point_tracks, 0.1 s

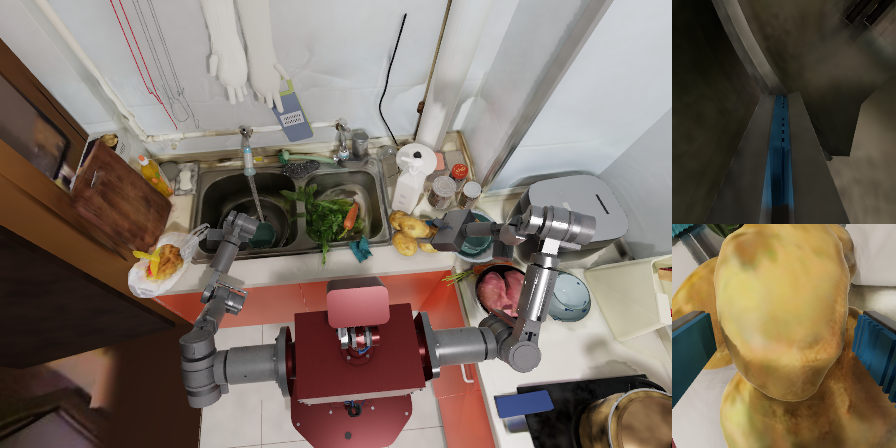R 313 26 1270, -57 5 82, 52 -75 40, 73. L -443 114 1437, -33 45 83, 94 8 33, 0. Camera 1408, -1 -47 -88
0: (453.0, 230.4, 1.171)
1: (418.9, 241.7, 1.251)
2: (430.1, 221.6, 1.289)
10: (227.3, 240.3, 1.337)
11: (227.7, 252.8, 1.440)
12: (222.5, 252.5, 1.433)

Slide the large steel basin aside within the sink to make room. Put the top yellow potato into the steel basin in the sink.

0: (450.2, 230.6, 1.179)
1: (416.8, 241.6, 1.260)
2: (427.7, 222.1, 1.296)
10: (228.5, 236.6, 1.343)
11: (230.6, 247.4, 1.451)
12: (225.5, 247.2, 1.445)
